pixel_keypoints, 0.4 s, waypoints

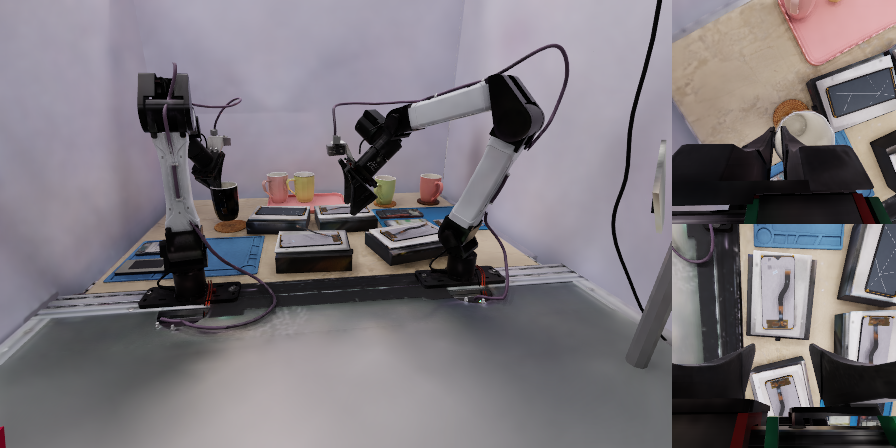R 35 -54 882, -69 70 17, -14 -37 92, 85. L -386 -121 1095, 26 45 86, 93 11 -35, 8. Camera 419, 0 -93 -36

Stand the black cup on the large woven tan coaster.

R546420500517480496510460504 L360423512385454512381453509
